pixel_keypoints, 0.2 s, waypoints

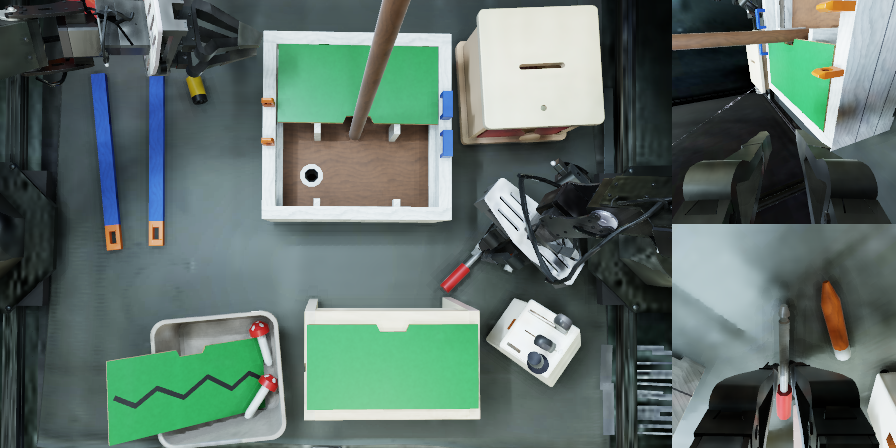R 206 39 687, -31 26 92, 69 72 3, 7. L -96 -200 543, 90 -17 41, -41 0 91, 21. Camera 701, 3 -3 -100

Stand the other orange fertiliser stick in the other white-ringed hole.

R706510490642533491651549491 L301237500409243504419222496
